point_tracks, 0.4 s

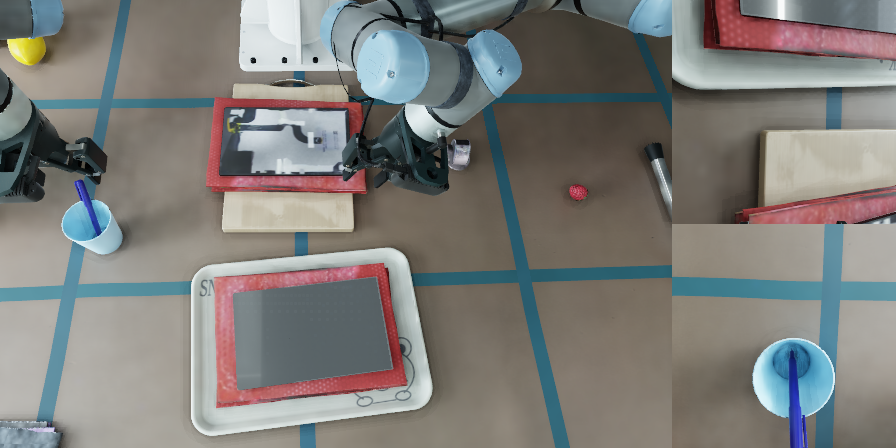R -407 -68 725, -5 34 94, -100 3 -7, 80. L 45 -79 816, -48 38 79, -88 -16 -45, 60. Camera 799, 5 -41 -91
0: (26.5, 140.3, 0.612)
1: (104.2, 178.9, 0.728)
2: (36.5, 180.4, 0.722)
10: (403.4, 141.9, 0.721)
11: (341.9, 173.3, 0.798)
12: (381.6, 182.9, 0.834)

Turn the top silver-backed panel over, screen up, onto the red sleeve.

0: (17.6, 131.9, 0.594)
1: (98.8, 173.0, 0.710)
2: (29.6, 174.6, 0.704)
10: (401.9, 137.8, 0.726)
11: (341.2, 169.2, 0.803)
12: (380.7, 179.0, 0.839)
